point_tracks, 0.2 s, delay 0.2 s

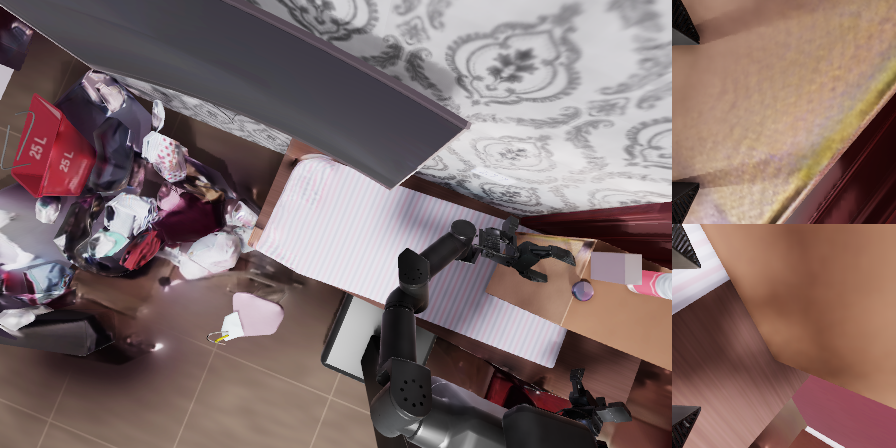R 913 561 1205, 67 -26 70, 50 85 -16, 103. L 700 151 1023, 92 38 -2, 22 -56 -80, 103. Camera 1433, 0 -4 -100
0: (586.1, 401.8, 1.122)
1: (580.4, 364.9, 1.215)
2: (602.0, 396.7, 1.195)
10: (529.4, 258.3, 1.025)
11: (582.5, 264.2, 0.974)
12: (551.4, 282.1, 1.073)

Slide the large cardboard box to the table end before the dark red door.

0: (586.2, 401.8, 1.121)
1: (580.5, 365.0, 1.215)
2: (602.1, 396.6, 1.195)
10: (536.0, 260.8, 1.009)
11: (590.9, 267.3, 0.953)
12: (559.6, 285.6, 1.051)
